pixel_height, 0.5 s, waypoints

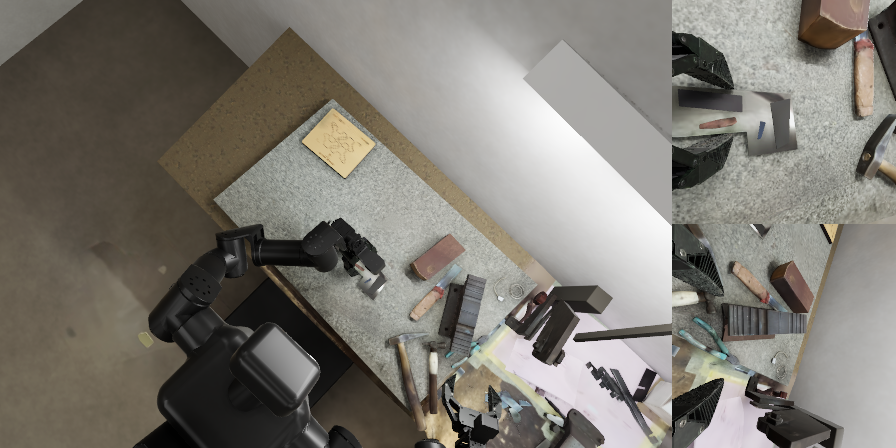R 398 1228 -226, 28 61 74, 95 -5 -32, 95. L 109 1395 90, 28 91 -30, -72 -1 -69, 58. Camera 1407, 1 99 16, 100 -1 0

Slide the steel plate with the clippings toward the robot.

R446346173476467497500 L365267005499500500499
